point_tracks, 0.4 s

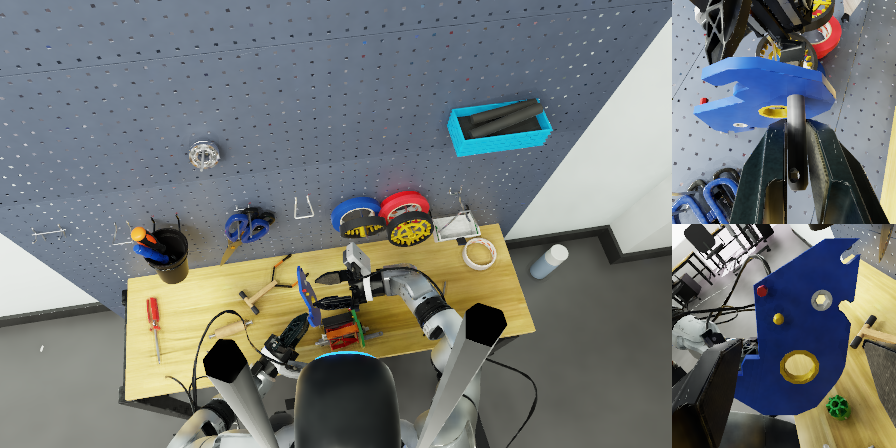R -33 136 954, -98 15 11, 2 -52 85, 68. L -63 193 971, 61 -78 15, 33 42 84, 10. Camera 1128, 1 -43 -90
0: (379.0, 283.5, 0.941)
1: (318.6, 306.5, 0.917)
2: (320.6, 278.4, 0.992)
10: (268.1, 367.2, 0.952)
11: (307.8, 320.4, 0.983)
12: (302.2, 316.7, 0.958)

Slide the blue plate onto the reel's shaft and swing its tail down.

0: (383.6, 282.9, 0.940)
1: (323.2, 305.9, 0.915)
2: (324.8, 277.8, 0.990)
10: (268.0, 367.2, 0.953)
11: (306.9, 319.8, 0.979)
12: (303.1, 317.3, 0.962)
